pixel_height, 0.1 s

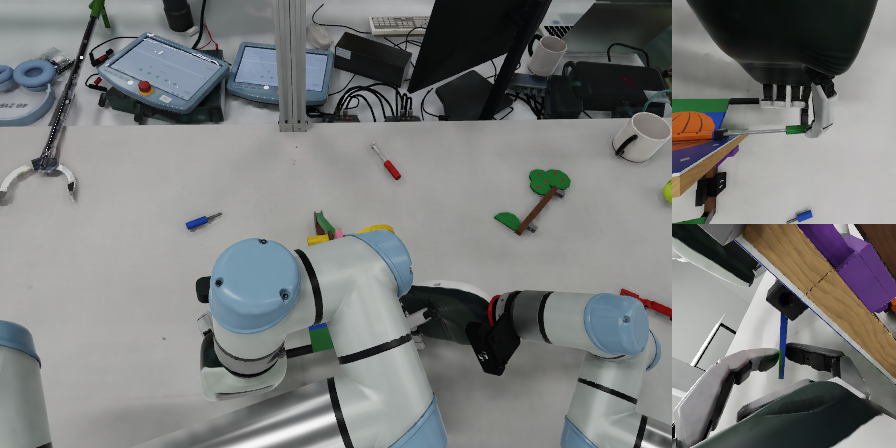R 93 731 238, -88 15 -44, -19 75 64, 4, tips 22 116 198, 29 134 200, 11 102 144, -14 105 142, -31 108 141. L -174 684 228, -43 50 75, 16 86 -49, 14, tips -28 104 208, -30 133 209, -15 98 148, 10 103 143, 26 109 141. Camera 804, 4 85 52, 100 -4 0

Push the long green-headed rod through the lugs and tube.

R371330073500500500496t500499501i500500500 L217323119500500500486t500500500i500500500r500500500l500500500
